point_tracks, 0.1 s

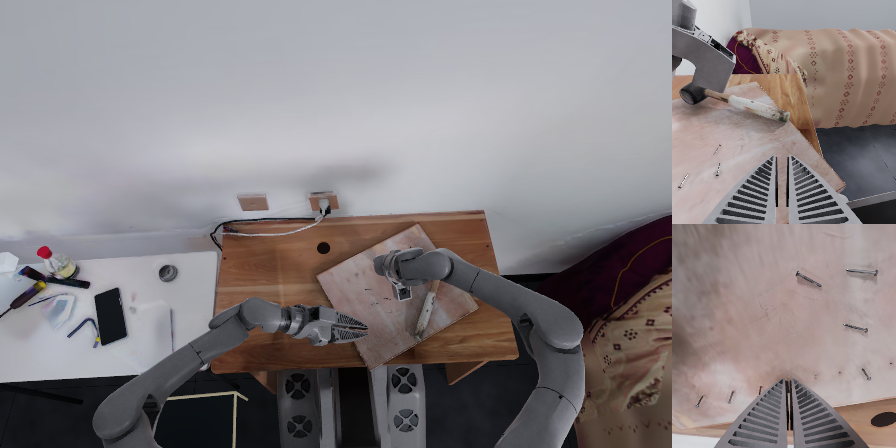R 144 124 1369, -12 5 99, -97 22 -13, 3. L 75 299 1213, 85 24 48, 2 88 -47, 11. Camera 1302, -1 -47 -88
0: (390.9, 264.9, 1.250)
1: (385.1, 262.5, 1.371)
2: (378.2, 264.2, 1.368)
10: (326.1, 325.5, 1.156)
11: (363.2, 336.6, 1.206)
12: (362.7, 325.6, 1.220)

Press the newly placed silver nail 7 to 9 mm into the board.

0: (390.8, 264.6, 1.250)
1: (384.7, 262.5, 1.370)
2: (378.6, 264.0, 1.368)
10: (326.1, 325.5, 1.156)
11: (363.2, 336.8, 1.205)
12: (362.7, 325.3, 1.220)
